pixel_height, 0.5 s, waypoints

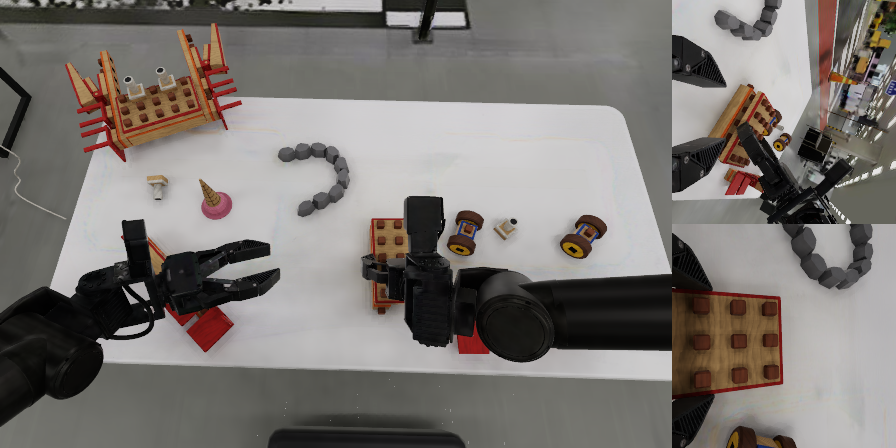R 115 692 222, 0 86 50, 100 0 1, 95. L -108 621 194, 92 24 31, 38 -34 -86, 51. Camera 740, 0 92 39, 100 0 0

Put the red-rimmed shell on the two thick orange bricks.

R398260040500500500460 L270262119500500500501
